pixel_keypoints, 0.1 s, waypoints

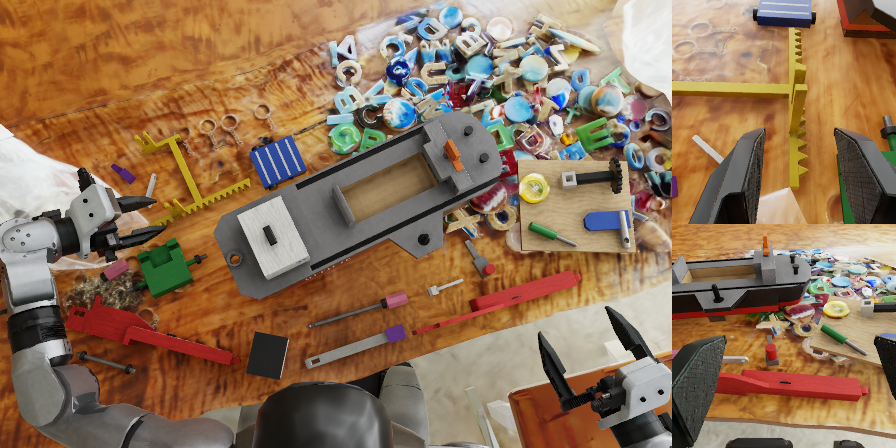R 279 121 685, -34 -83 45, 94 -33 11, 82. L -251 -12 821, 77 -23 59, 44 87 -23, 37. Camera 846, 0 -23 -97

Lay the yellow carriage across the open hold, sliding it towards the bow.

L232515494329506494315457491
